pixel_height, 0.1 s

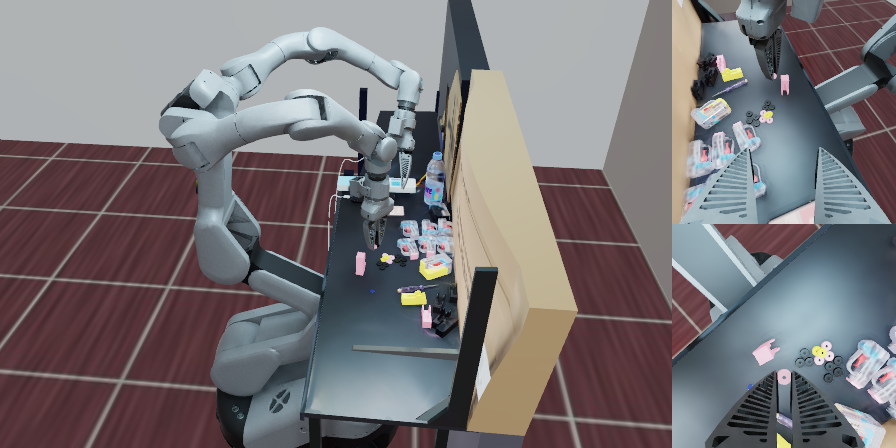R 117 1130 1543, 0 100 0, 72 0 70, 17. L 177 1048 1775, -21 82 -53, -93 0 38, 85. Camera 1239, 0 56 83, 100 0 0

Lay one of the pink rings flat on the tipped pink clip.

R368245108500501500497 L390183191500500500501
